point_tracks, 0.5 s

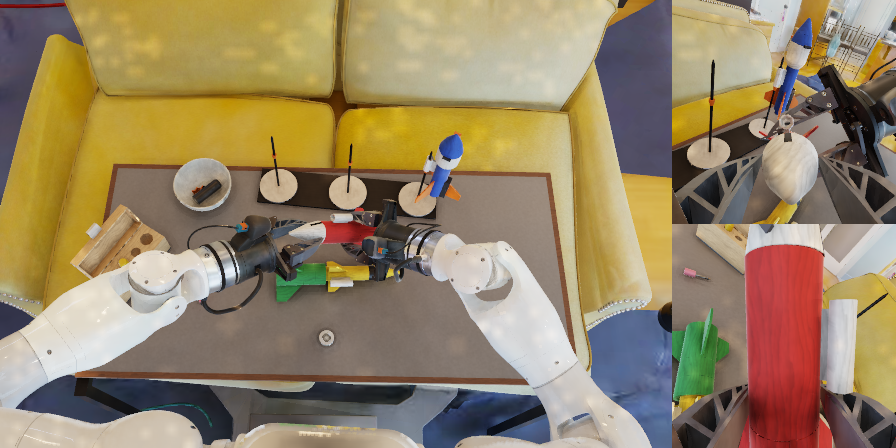R 26 14 1182, -74 -20 65, 13 -98 -15, 42. L -46 17 1108, 80 -30 52, 58 60 -54, 39. Camera 1459, 2 -41 -91
0: (400.5, 245.1, 1.105)
1: (347.4, 247.2, 1.187)
2: (351.7, 215.2, 1.178)
10: (251.2, 255.7, 1.045)
11: (319.5, 244.1, 1.092)
12: (300.9, 223.8, 1.124)

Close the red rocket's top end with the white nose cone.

0: (399.4, 245.3, 1.103)
1: (347.1, 236.9, 1.181)
2: (348.5, 226.5, 1.178)
10: (251.6, 255.4, 1.046)
11: (322.3, 246.6, 1.089)
12: (298.8, 221.1, 1.129)
